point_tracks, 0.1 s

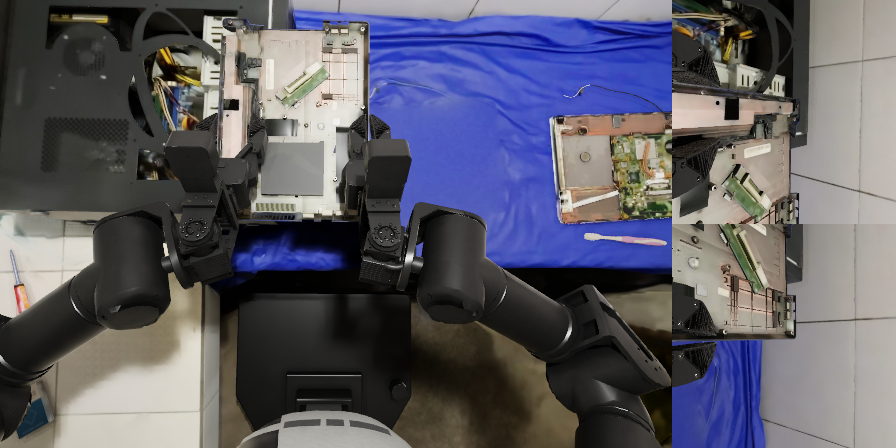R 52 -168 622, -1 -82 57, 100 0 2, 5. L -162 -170 616, 0 -82 57, 100 1 2, 50. Camera 843, 3 -8 -100
0: (372.7, 176.0, 0.554)
1: (360.1, 120.6, 0.622)
2: (375.7, 120.8, 0.622)
10: (223.2, 173.9, 0.548)
11: (257.4, 118.6, 0.617)
12: (213.5, 117.8, 0.615)

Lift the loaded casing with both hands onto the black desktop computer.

0: (362.0, 174.4, 0.554)
1: (352.0, 119.4, 0.623)
2: (364.3, 119.5, 0.623)
10: (212.6, 172.8, 0.548)
11: (235.1, 117.5, 0.617)
12: (216.6, 117.2, 0.616)
